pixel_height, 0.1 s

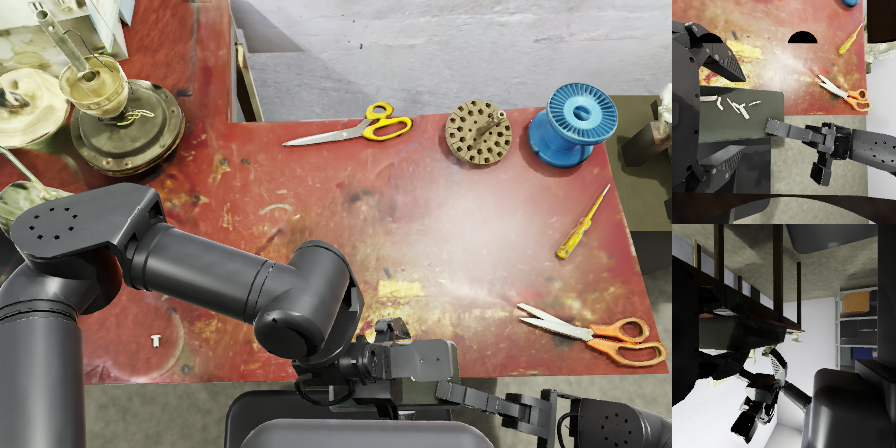R 167 814 -3, -96 0 26, 0 -100 0, 57. L 117 792 19, 42 91 1, 0 1 -100, 108. Camera 844, 0 94 33, 100 0 0

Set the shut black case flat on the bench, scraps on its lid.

R438391027500500499484 L406376033499500501500
